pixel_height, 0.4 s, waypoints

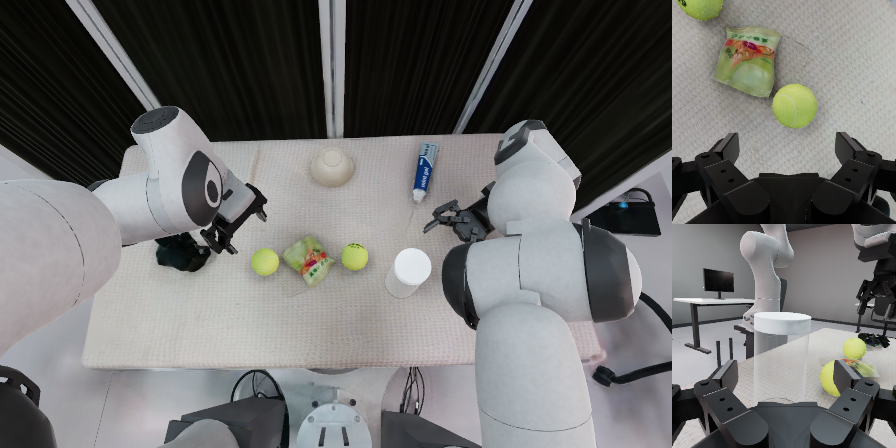R 232 745 257, -83 1 -55, -55 -5 83, 85. L -184 725 278, 20 97 -15, -60 0 -80, 85. Camera 858, 1 92 38, 100 -1 0

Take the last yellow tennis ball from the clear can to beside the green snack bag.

R442248122499498500501 L248236133501500500500
